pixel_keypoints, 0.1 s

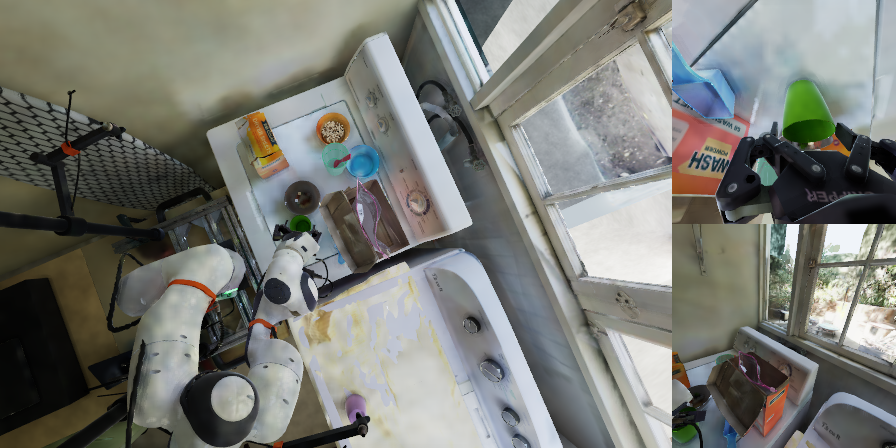R -117 2 1096, 8 -48 87, -99 -17 0, 88. Camera 1171, 0 -8 -100

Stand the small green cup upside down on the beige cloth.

R458528507476502505455498506
